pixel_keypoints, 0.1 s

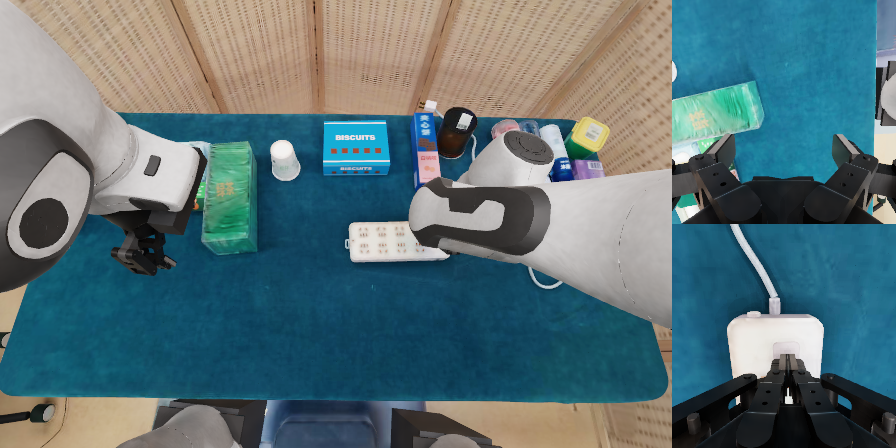R 222 33 741, -11 42 90, 2 91 -42, 1. L -228 12 479, -1 39 92, -13 91 -39, 85. Camera 754, 1 -38 -93

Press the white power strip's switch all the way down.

R622488511597518508599527511
